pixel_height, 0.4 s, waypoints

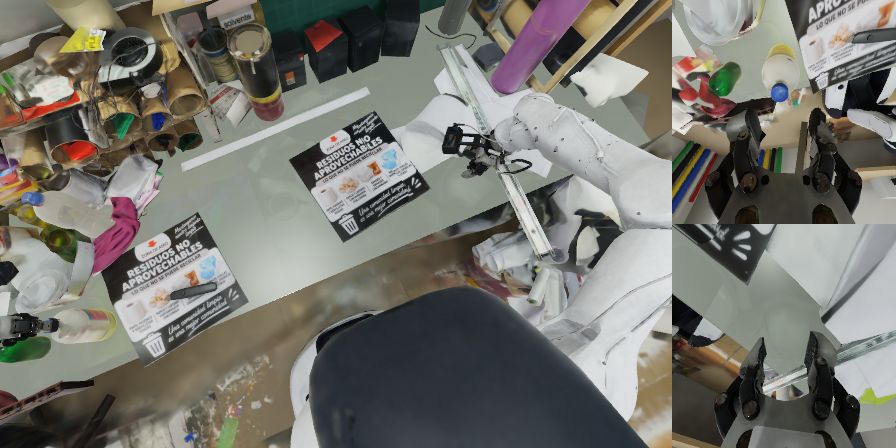R 365 918 414, -23 97 1, 33 7 94, 56. L -612 758 -14, 0 100 0, 99 0 14, 63. Camera 991, 0 97 26, 100 0 0

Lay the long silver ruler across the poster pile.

R490158070497554491511 L035329233500500500499
